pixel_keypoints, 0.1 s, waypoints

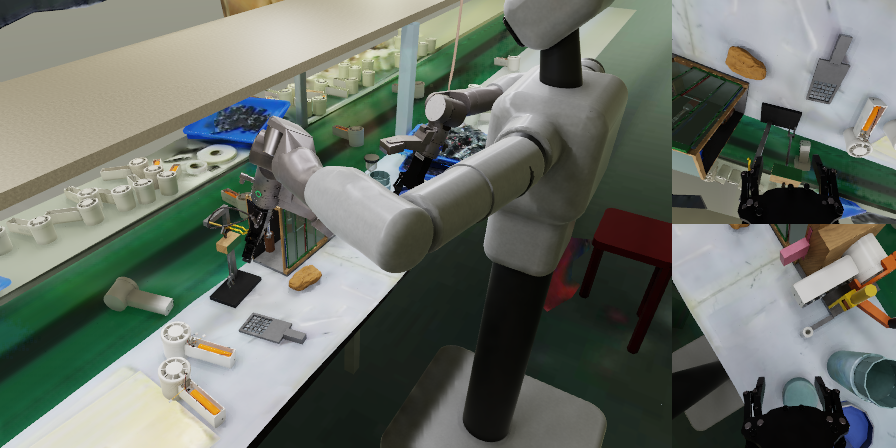R 179 -61 1427, -35 85 38, -44 -51 74, 69. L -168 41 1100, -27 64 72, -23 68 -69, 70. Camera 825, -1 -83 -56

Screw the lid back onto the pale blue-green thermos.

R590406531585478530564453532 L446483486430555506429493490
